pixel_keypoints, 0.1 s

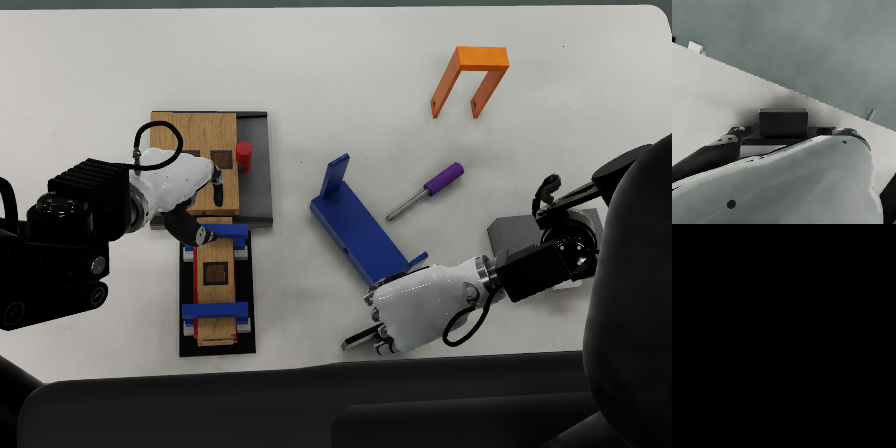R 83 136 865, -11 47 88, -89 35 -30, 58, tips -36 106 225, -28 178 203, -40 120 159, -60 125 150, -80 130 142. L -144 -5 814, 48 43 76, 10 -89 43, 37, tips 36 119 224, 31 172 207, 41 123 159, 61 128 151, 82 134 144. Camera 879, 14 -40 -91

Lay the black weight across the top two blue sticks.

R584611510595641512531685506t500494501i502505498m500500500l500500500 L311421500384460501376530498t500500500i500500500
